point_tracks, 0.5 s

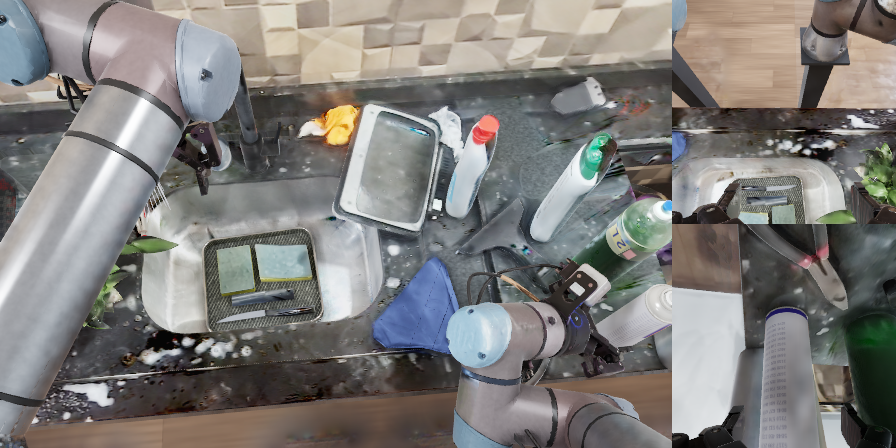R 425 153 870, 83 5 55, -23 -88 42, 78. L -219 -40 741, 3 75 67, -100 7 -4, 87. Camera 1003, 0 -44 -90
0: (565.1, 327.8, 0.804)
1: (627.0, 354.9, 0.850)
2: (599.5, 294.0, 0.891)
10: (145.7, 113.1, 0.661)
11: (127.6, 196.4, 0.739)
12: (210.2, 190.5, 0.743)

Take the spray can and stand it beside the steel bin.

0: (550.1, 324.8, 0.746)
1: (617.4, 354.0, 0.791)
2: (588.5, 289.0, 0.833)
10: (145.5, 113.1, 0.661)
11: (127.3, 196.4, 0.739)
12: (210.2, 190.4, 0.743)
